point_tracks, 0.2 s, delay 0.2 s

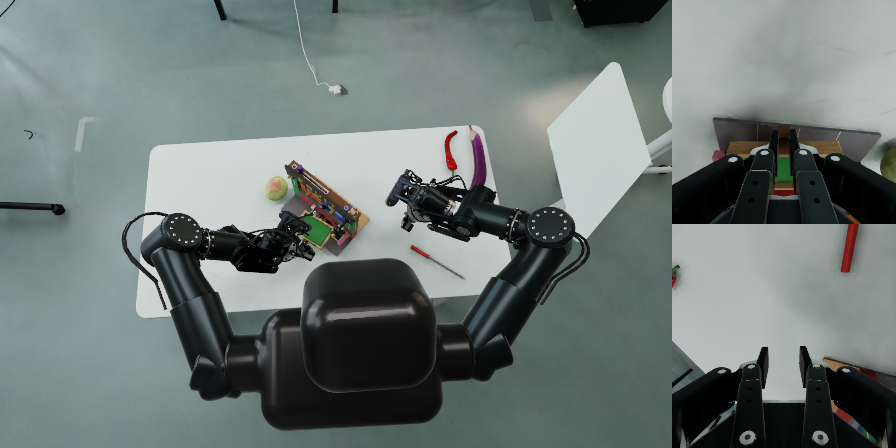R 218 -43 1129, -3 -2 100, -52 85 0, 33. L -101 61 1177, 23 -1 97, -83 -52 19, 12. Camera 1214, -1 -31 -95
0: (421.4, 208.0, 1.009)
1: (415.9, 201.3, 1.129)
2: (406.5, 216.8, 1.129)
10: (289.0, 246.7, 1.060)
11: (298.3, 241.2, 1.180)
12: (306.9, 246.8, 1.174)

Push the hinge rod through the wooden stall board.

0: (421.4, 208.0, 1.009)
1: (415.8, 201.4, 1.129)
2: (406.6, 216.6, 1.129)
10: (289.1, 245.7, 1.061)
11: (300.3, 241.5, 1.180)
12: (305.6, 245.2, 1.176)
